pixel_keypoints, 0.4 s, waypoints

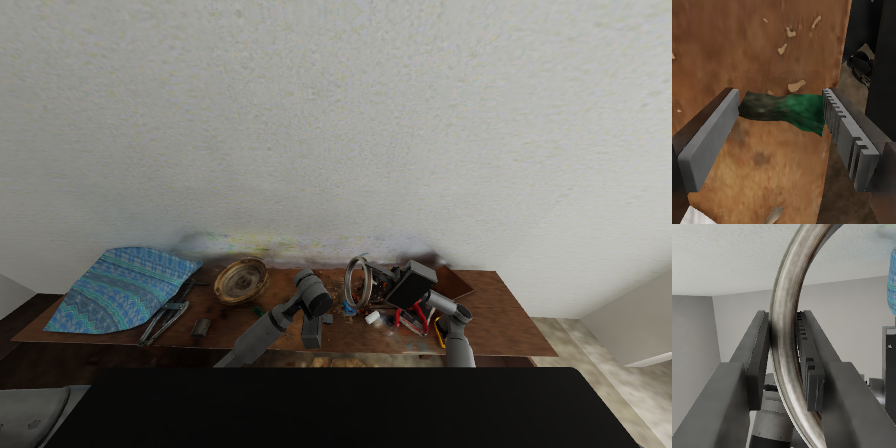R 96 131 573, -90 -43 5, -33 76 56, 13. L -59 374 649, 6 78 62, 1 62 -78, 42. Base. Camera 753, 0 -77 -64

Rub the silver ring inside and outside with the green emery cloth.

R557590499523561507520567494 L464608476482645470481624463 B500500500
